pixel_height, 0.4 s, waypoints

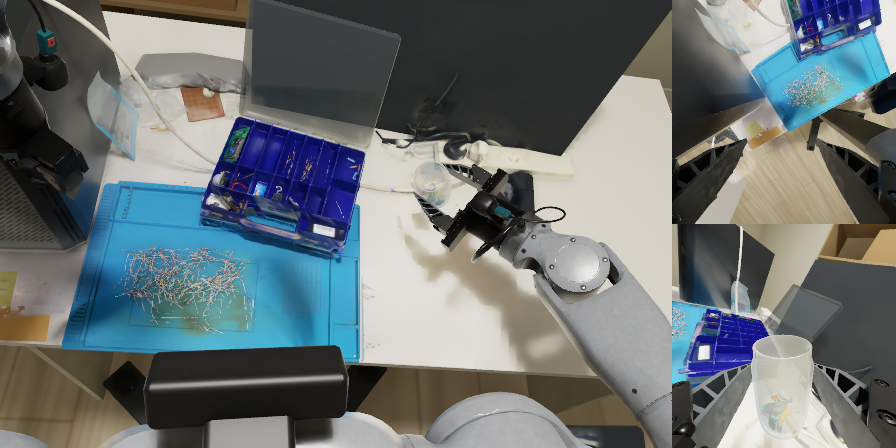R 243 677 459, -67 24 70, 58 -41 70, 56. L -257 532 325, 0 100 0, 86 1 -52, 83. Camera 843, 12 87 48, 99 -14 0

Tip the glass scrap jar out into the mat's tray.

R356167176507490478488 L039179309500500500500
